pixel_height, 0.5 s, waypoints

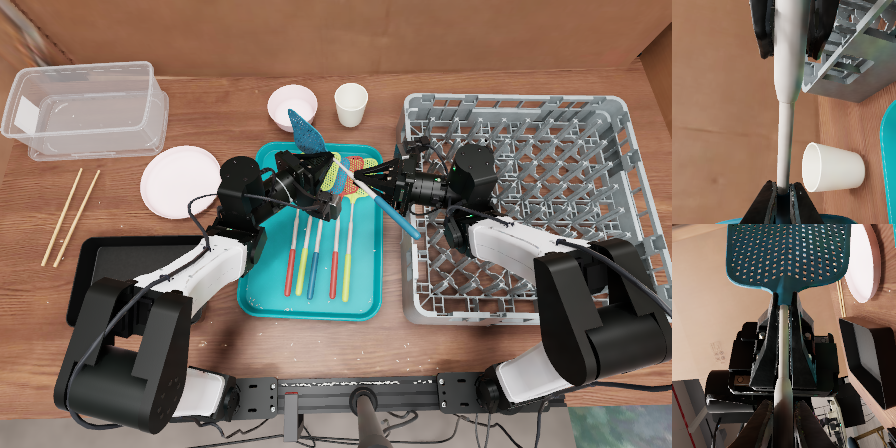R 40 588 294, -98 6 20, 1 97 -25, 9. L -20 600 339, 73 18 66, 1 96 -28, 8. Camera 793, 0 94 33, 100 1 0

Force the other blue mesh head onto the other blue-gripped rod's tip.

R366174206500515498491 L344166203502528495492
